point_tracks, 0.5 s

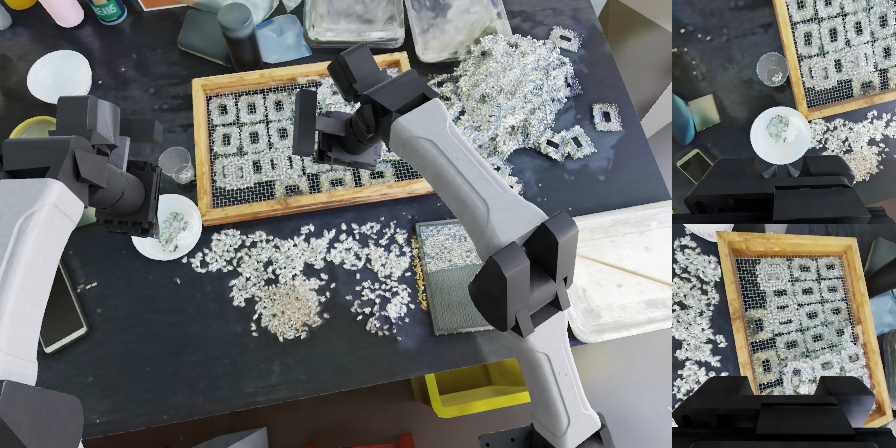R 35 -117 776, -37 12 92, 4 -99 15, 28. L -288 15 688, 3 13 99, 100 7 -4, 16. Camera 763, -1 -34 -94
0: (389.2, 135.8, 0.665)
1: (355.5, 170.4, 0.772)
2: (356.4, 143.5, 0.779)
10: (107.8, 223.9, 0.569)
11: (160.9, 234.8, 0.688)
12: (138.2, 233.2, 0.689)

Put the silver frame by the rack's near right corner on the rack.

0: (394.1, 132.4, 0.644)
1: (358.5, 167.9, 0.751)
2: (359.4, 140.1, 0.757)
10: (107.8, 223.9, 0.569)
11: (161.0, 234.8, 0.688)
12: (138.1, 233.2, 0.689)
